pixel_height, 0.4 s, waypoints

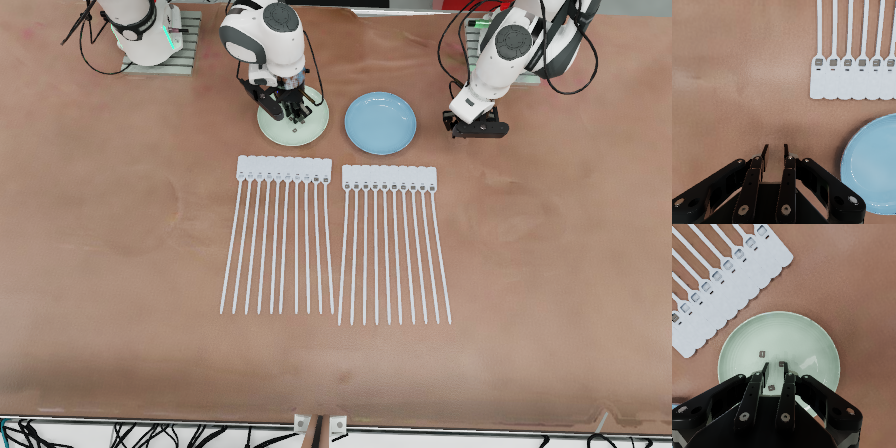R -106 994 643, -2 100 1, -71 -2 71, 27. L 349 981 585, 0 100 1, -100 0 3, 27. Camera 1022, 1 95 31, 100 -1 0

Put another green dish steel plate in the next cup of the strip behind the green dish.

R290116018499504499499 L460133041500500500499
